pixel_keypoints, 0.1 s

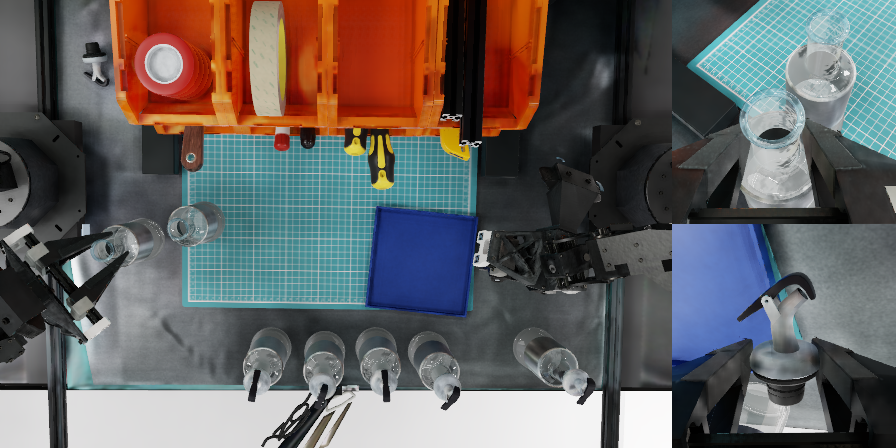R 231 61 807, -31 13 94, 92 28 26, 31. L -282 29 711, 66 -57 49, 62 78 7, 26. Camera 866, 0 7 -100

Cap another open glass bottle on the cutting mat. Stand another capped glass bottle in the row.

R713553505642561500665569501 L194652504294587504280554505
